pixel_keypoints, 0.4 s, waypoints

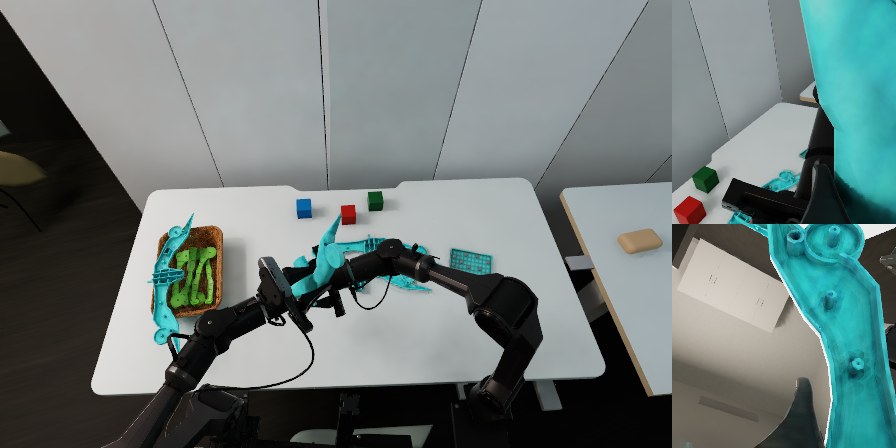R -81 153 872, -92 36 15, 34 93 -13, 62. L -36 111 773, 83 -37 41, 53 74 -41, 40. Camera 1095, -2 -56 -83

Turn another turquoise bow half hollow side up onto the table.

R512572502459574503470621505 L429622500485588511480576490
